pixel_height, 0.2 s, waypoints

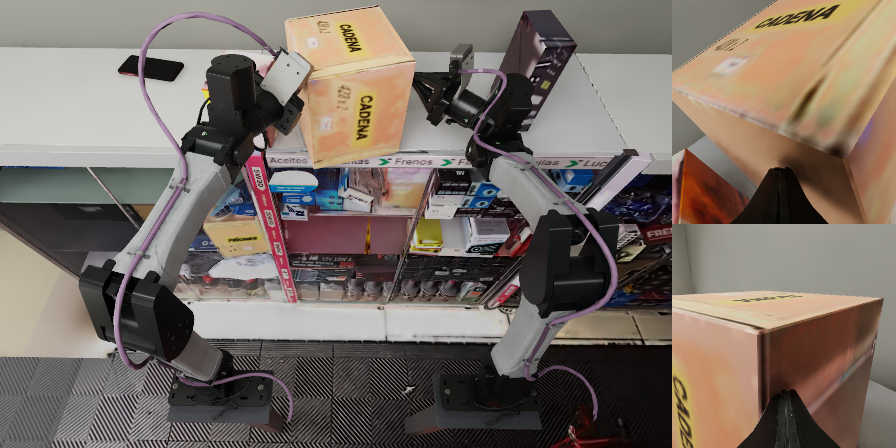R 155 451 622, -81 -15 57, 57 -1 82, 0. L -72 444 585, 47 23 85, 77 37 -53, 0. Camera 643, 0 84 54, 100 0 0

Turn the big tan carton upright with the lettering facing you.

R403085200505496500501 L311089194495525490500
